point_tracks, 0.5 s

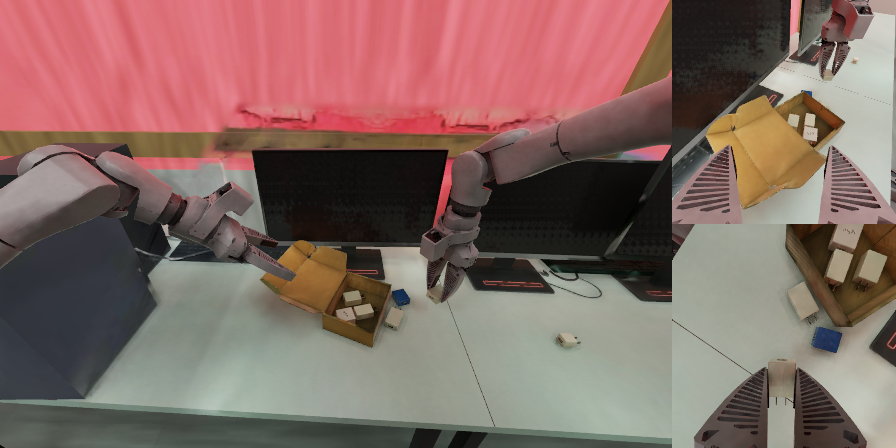R 265 176 704, -3 85 52, -52 -46 72, 35. L -128 81 633, 63 43 65, 46 48 -75, 119. Base. Camera 607, 1 -84 -54
0: (449.8, 255.0, 0.641)
1: (446.8, 298.7, 0.684)
2: (430.0, 285.1, 0.724)
10: (236.9, 238.7, 0.555)
11: (291.1, 277.5, 0.581)
12: (272.9, 243.0, 0.685)
base: (0.000, 0.000, 0.000)

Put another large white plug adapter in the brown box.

0: (410.8, 247.4, 0.644)
1: (404.1, 286.1, 0.702)
2: (399.5, 280.9, 0.717)
10: (236.8, 238.7, 0.555)
11: (291.0, 277.4, 0.581)
12: (272.9, 243.0, 0.685)
base: (0.000, 0.000, -0.001)
